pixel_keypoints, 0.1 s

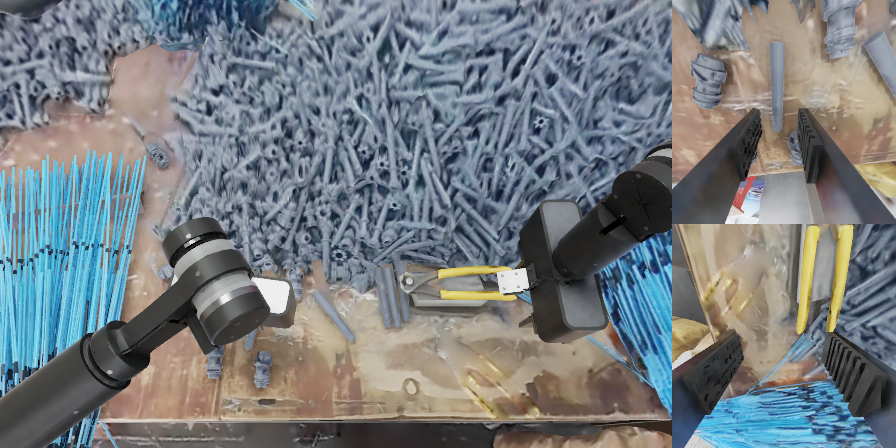R 252 98 637, 1 42 91, -1 -91 42, 60. L -124 136 695, 2 42 91, 99 12 -8, 29. Camera 746, -1 -42 -91

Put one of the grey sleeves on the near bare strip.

R727564500694653502683569499 L399603514434642512398634512
